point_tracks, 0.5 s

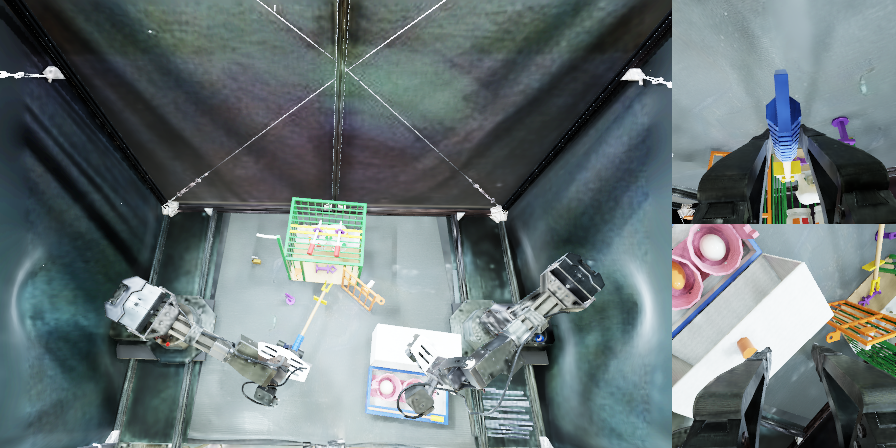R 191 324 933, -37 18 91, -67 -73 -13, 30. L -118 356 1080, 15 11 98, -91 -38 18, 20. Camera 1234, 2 -44 -90
0: (444.8, 363.7, 0.824)
1: (420.4, 362.9, 0.936)
2: (407.4, 349.0, 0.930)
10: (282.5, 359.5, 0.962)
11: (288.4, 346.3, 1.084)
12: (300.9, 352.4, 1.077)

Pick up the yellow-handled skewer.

0: (466.5, 387.5, 0.801)
1: (440.1, 381.6, 0.916)
2: (423.3, 375.4, 0.902)
10: (282.4, 359.6, 0.962)
11: (291.5, 347.9, 1.082)
12: (297.8, 351.0, 1.078)
